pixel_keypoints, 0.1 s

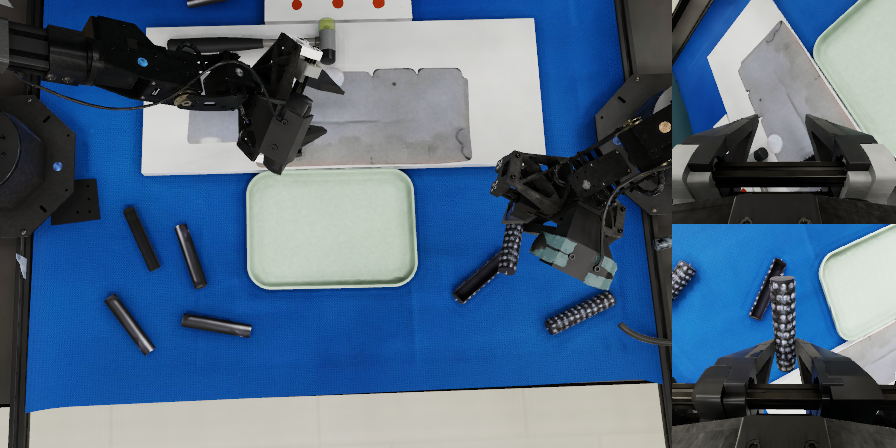R 225 -1 816, -33 35 87, -89 -42 -17, 20. L -13 -146 850, 73 4 68, -41 83 38, 50. Camera 925, 0 -19 -98

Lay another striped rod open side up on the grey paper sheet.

R728435507668505498651487500 L404317501482374482497300487
